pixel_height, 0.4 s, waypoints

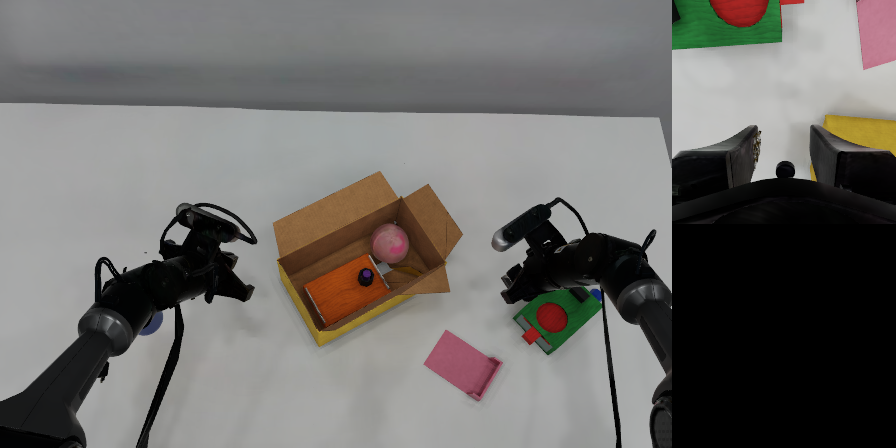R 295 920 331, -19 94 27, -82 0 -57, 38. L -150 881 334, 30 82 49, -87 2 50, 0. Camera 1065, 1 91 41, 100 -1 0

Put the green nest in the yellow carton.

R594291090505492503501
